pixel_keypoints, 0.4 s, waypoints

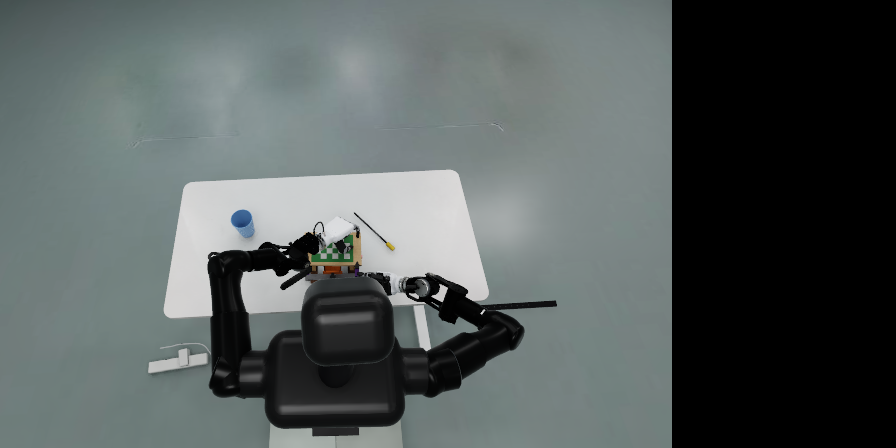R 74 170 1252, -86 -49 13, 0 25 97, 18, tips -45 124 183, -48 165 202, -49 123 148, -68 130 138, -88 137 128. L 65 61 1268, 67 48 57, 48 -86 16, 31, tips 36 110 189, 39 177 200, 43 125 148, 65 130 140, 85 134 133. Camera 1309, 0 -47 -88

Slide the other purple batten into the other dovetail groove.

R552596505522569511521570498t500500500i500500500 L494504505520521505515536505t500501500i500501500
